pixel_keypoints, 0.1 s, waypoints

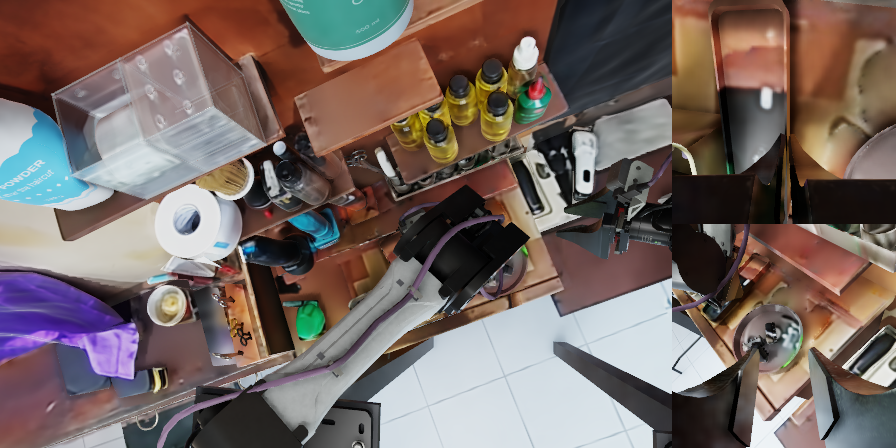R 372 -5 834, -83 -19 52, 41 -84 35, 41. L 178 90 1026, -14 -26 96, 89 -46 1, 3. Camera 1070, -27 -15 -95

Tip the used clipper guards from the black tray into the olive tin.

R816520500726519501735474499 L616592500601546496593553498
